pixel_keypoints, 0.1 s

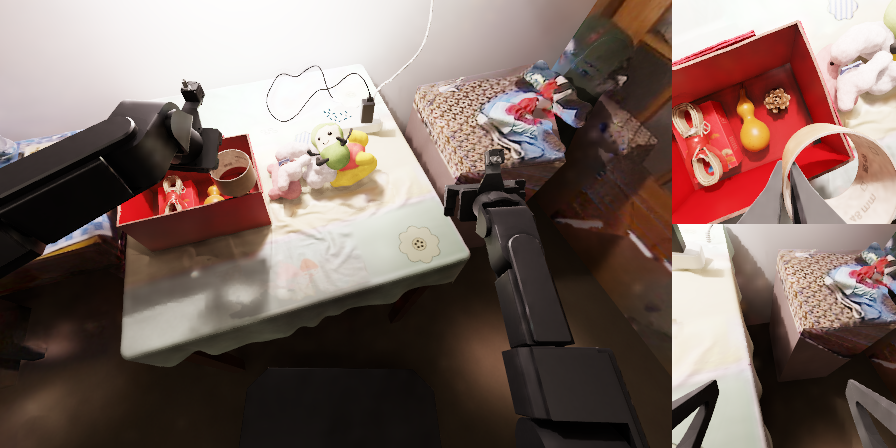R 295 -77 640, 10 -46 88, 99 -6 -14, 99. L -235 -114 564, 4 11 99, 100 7 -5, 6. Base. Camera 621, 1 -50 -86

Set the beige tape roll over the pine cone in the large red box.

R657482500 L333361521375401517365399517 B500500500
